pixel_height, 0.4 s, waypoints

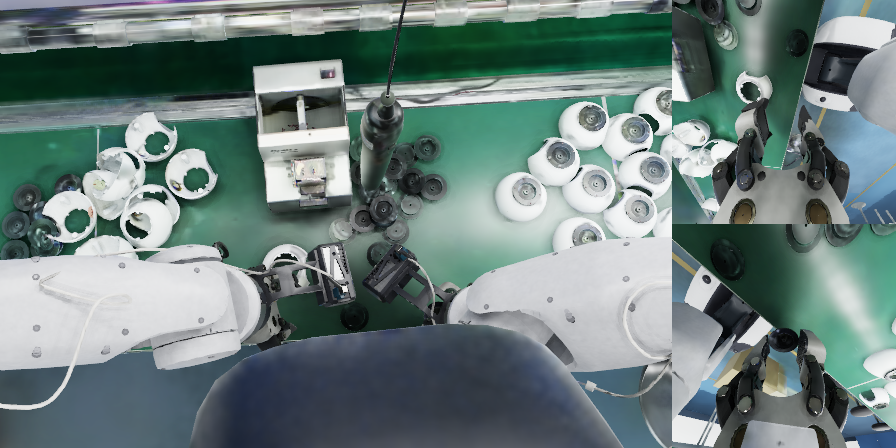R 141 848 56, -12 99 10, 64 0 76, 40. L -68 800 61, 27 96 7, 24 0 -97, 38. Camera 904, 0 98 21, 100 0 0

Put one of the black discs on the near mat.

R486296055501501500492 L309312090500501500499
